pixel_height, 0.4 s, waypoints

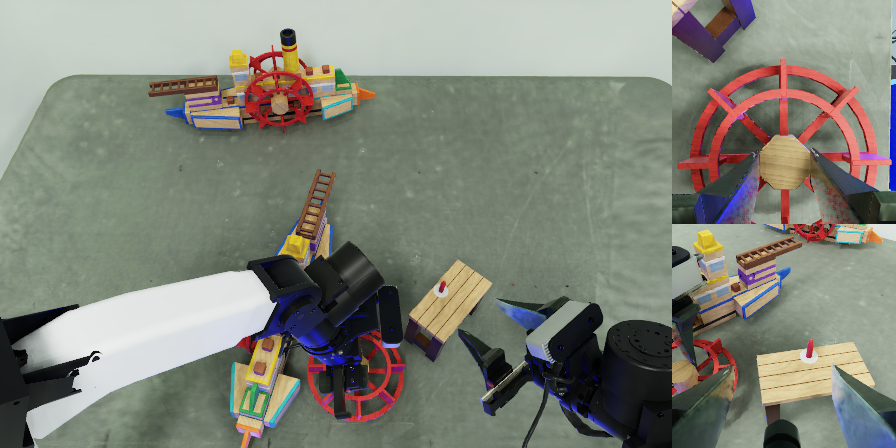R 175 543 238, -54 45 71, 80 0 60, 59. L 27 651 223, 33 94 1, 3 0 -100, 31. Camera 715, 0 82 57, 100 0 0

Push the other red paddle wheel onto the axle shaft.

R485322173500500500501 L363371041501502494469
